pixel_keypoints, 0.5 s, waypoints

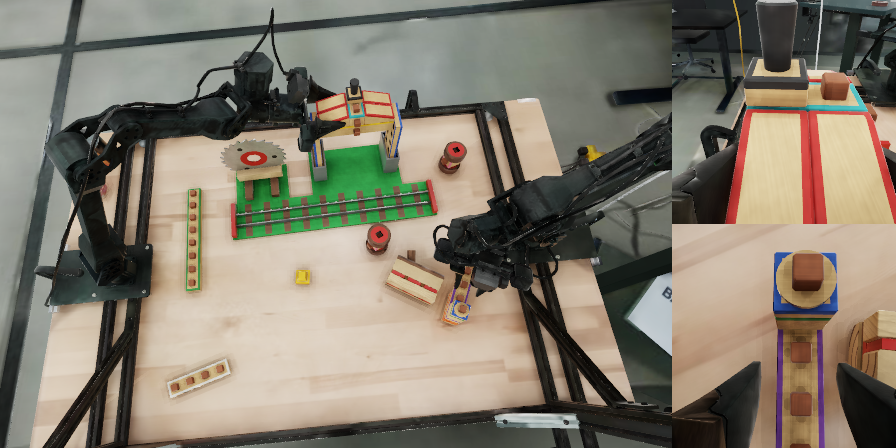R 270 129 804, -15 75 65, -93 -32 15, 38. L 3 -237 829, 97 -3 26, 12 92 -36, 63. Camera 890, -2 -36 -93

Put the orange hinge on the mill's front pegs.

R641563550634628545605613545 L445328500503345509500320491
